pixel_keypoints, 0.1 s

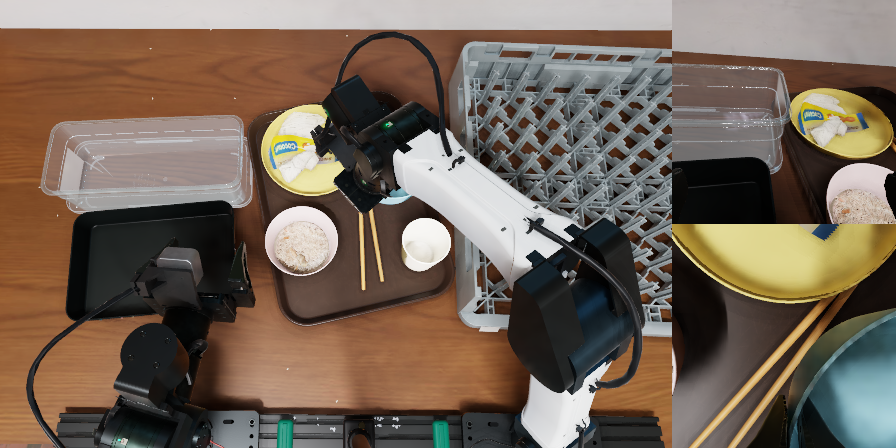R 46 -59 752, -8 12 99, 73 -67 14, 5. L -174 35 643, 11 -84 53, 99 5 -12, 93. Camera 789, 0 -34 -94

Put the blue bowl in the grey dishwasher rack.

R551383399527415417537402415 L357658483424540495344529492
